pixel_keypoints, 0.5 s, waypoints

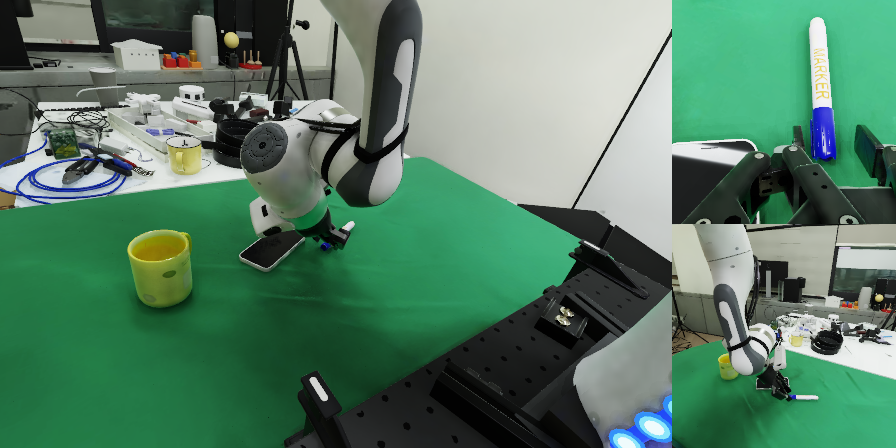R -19 35 761, 22 38 90, 86 37 -37, 44. Camera 459, 13 -84 -53

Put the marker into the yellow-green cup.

R476493508479518506504535506
